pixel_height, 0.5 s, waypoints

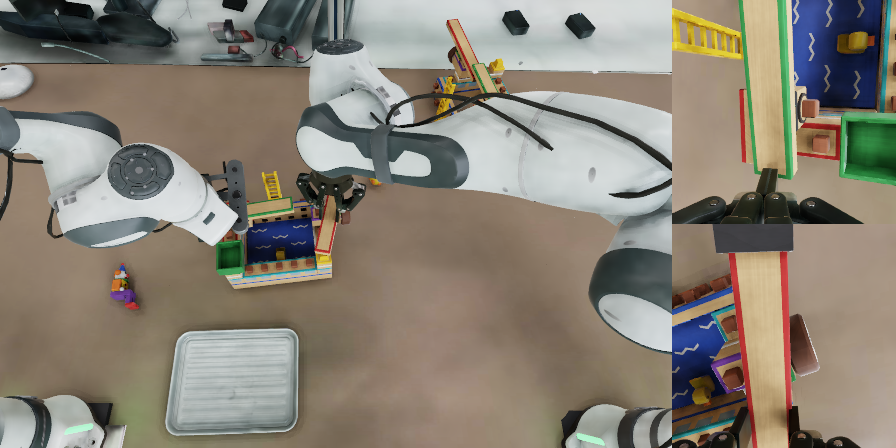R -8 753 407, -4 96 -26, 98 -2 -19, 31. L -243 735 397, -4 94 34, 11 34 -93, 0. Camera 904, 0 89 45, 100 -1 0

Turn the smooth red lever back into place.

R321211150502568501469 L213214169500500500499
